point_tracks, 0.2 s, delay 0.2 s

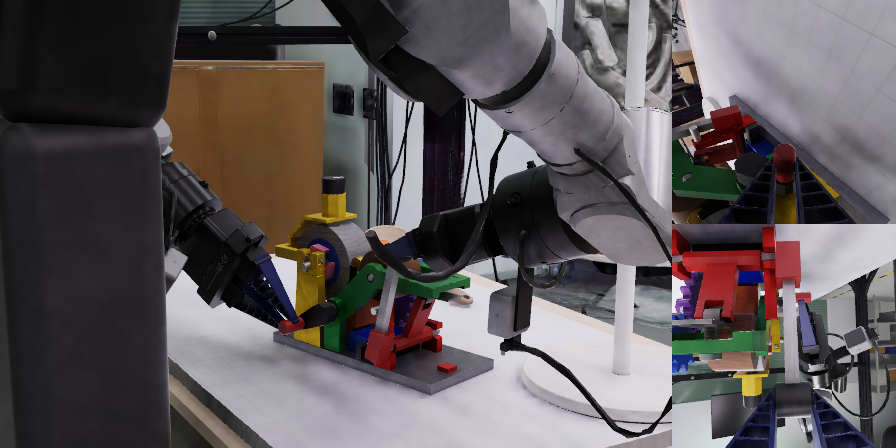R 61 29 1009, -65 27 71, -70 16 -70, 26. L -56 111 1108, 67 69 -27, -45 66 60, 15. Camera 385, 0 -98 -21
0: (482.3, 221.1, 0.924)
1: (408.9, 248.4, 1.025)
2: (379.8, 256.3, 0.994)
10: (219.9, 247.7, 1.140)
11: (280.4, 331.2, 1.118)
12: (293.4, 312.4, 1.097)

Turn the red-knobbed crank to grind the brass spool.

0: (482.5, 221.4, 0.924)
1: (401.0, 250.9, 1.016)
2: (388.3, 254.3, 1.002)
10: (222.1, 254.6, 1.139)
11: (285.5, 334.4, 1.112)
12: (293.0, 323.8, 1.100)
